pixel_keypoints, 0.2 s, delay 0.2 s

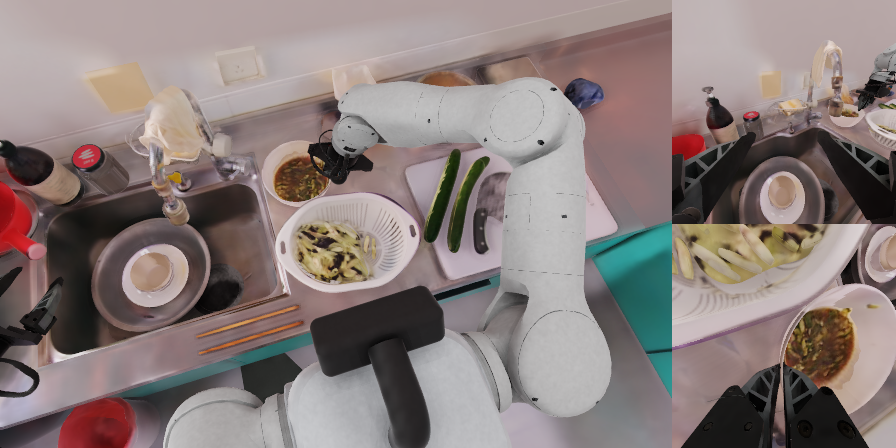R -11 -114 978, -23 34 91, -95 -27 -14, 3. L -525 93 696, 22 -76 62, 97 22 -8, 82. Camera 1140, 0 -39 -92

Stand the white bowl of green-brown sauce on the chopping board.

R509382471497420473490417473 L151675501229589501177569501
